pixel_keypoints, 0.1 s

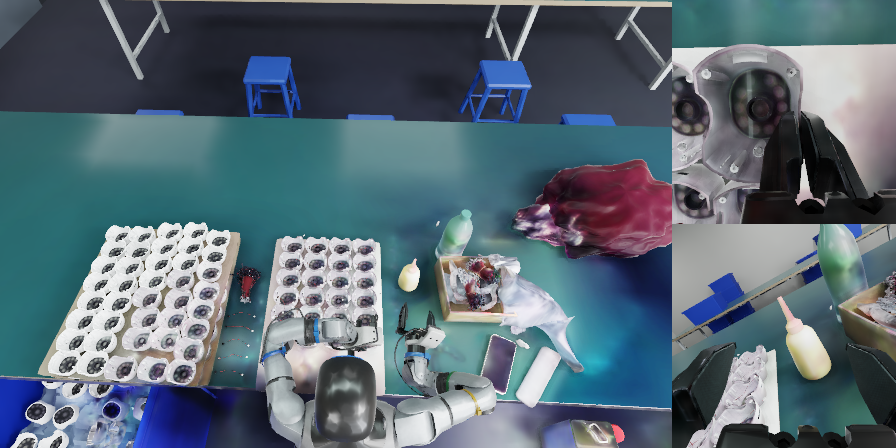R 233 247 1084, 15 -84 53, 89 35 30, 81. L 84 368 1130, 43 52 74, -3 83 -56, 4. Camera 1184, -1 -57 -82

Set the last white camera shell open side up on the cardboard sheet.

R579693500566620499596637501 L511669511527689513527682508
